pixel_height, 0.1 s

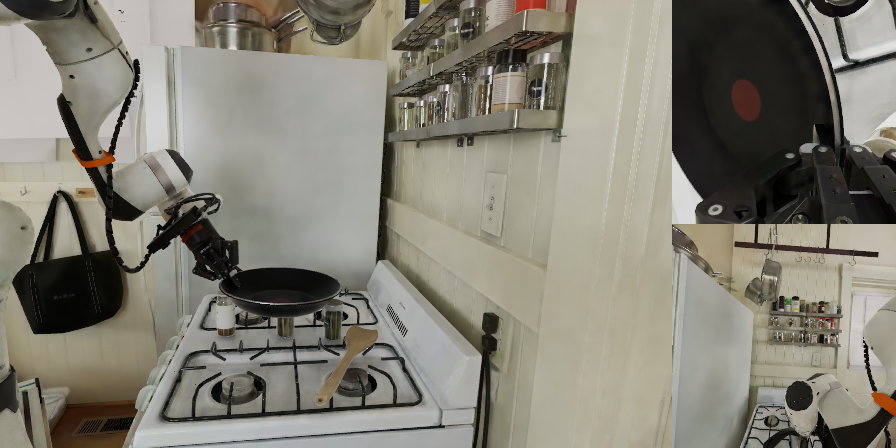R -226 301 855, 60 78 -16, -77 62 15, 5. Camera 438, 1 18 98, 100 -3 0

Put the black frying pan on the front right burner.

R221286143503501497495
